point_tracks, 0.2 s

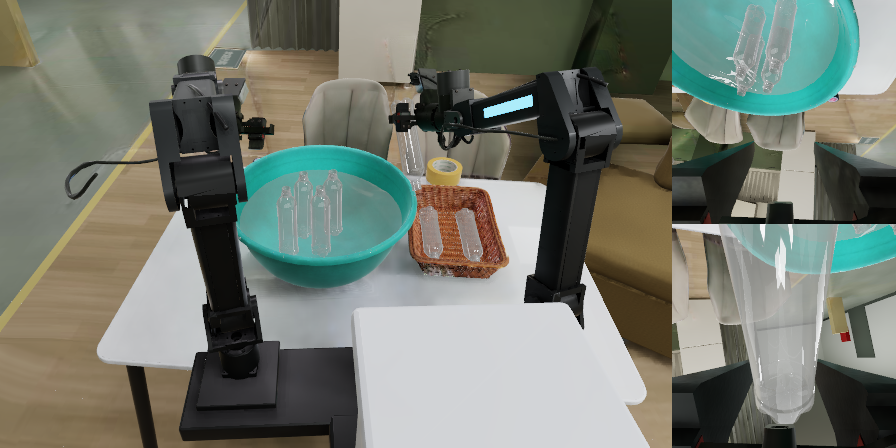R 156 -241 1074, -43 -20 88, -90 9 -42, 50. L -181 -162 945, 24 11 97, -97 -7 24, 55. Camera 847, 1 -79 -62
0: (436.5, 118.4, 0.968)
1: (416.8, 118.4, 1.089)
2: (391.1, 118.4, 1.060)
10: (217.6, 124.3, 0.829)
11: (229.1, 142.7, 0.954)
12: (263.6, 143.8, 0.936)

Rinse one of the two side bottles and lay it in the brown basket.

0: (444.4, 116.5, 0.975)
1: (420.3, 122.4, 1.091)
2: (409.4, 122.3, 1.081)
10: (221.7, 123.4, 0.837)
11: (232.3, 141.7, 0.962)
12: (267.0, 142.7, 0.944)
